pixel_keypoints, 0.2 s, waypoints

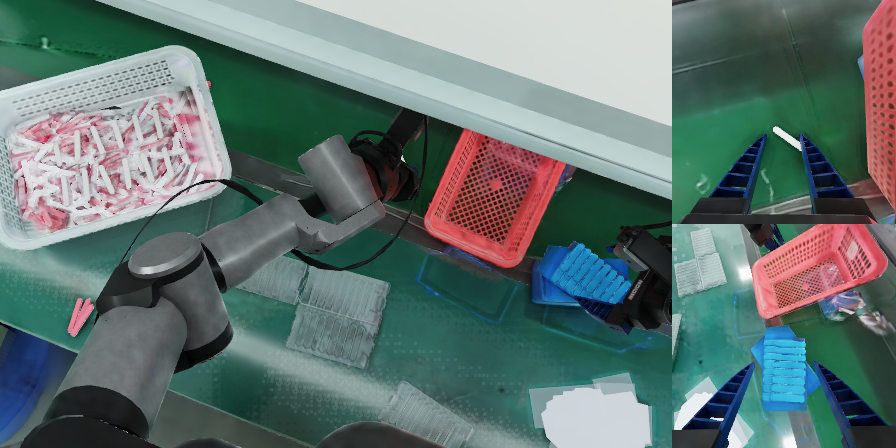R 375 74 1060, -47 -9 88, 60 -76 24, 85. L 98 -99 1208, 33 -20 92, 82 54 -18, 47. Camera 1129, 0 -30 -95

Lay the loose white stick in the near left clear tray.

R835599500743624500782534500 L534424500573428501536393501
